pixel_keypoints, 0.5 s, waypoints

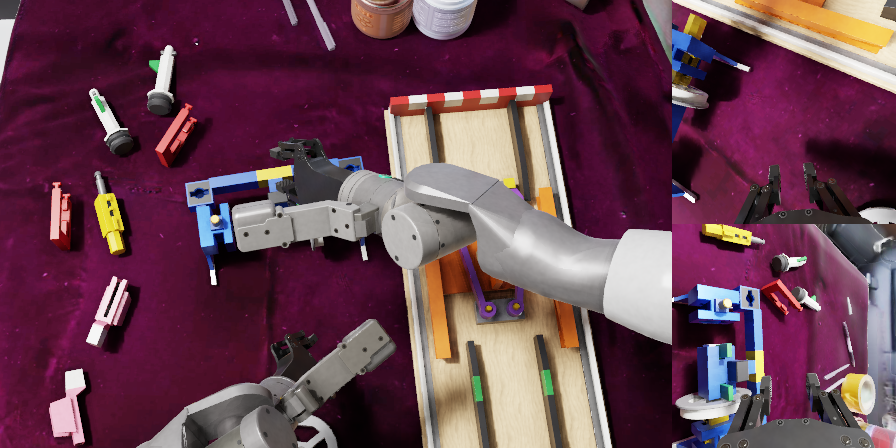R -60 -62 1008, -59 -26 77, -12 -91 -40, 33. L -23 153 1059, 25 -22 94, 59 81 4, 23. Camera 1113, 0 -32 -95

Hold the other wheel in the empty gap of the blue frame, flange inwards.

R510455500451455501444383499 L454754473474778476469716485
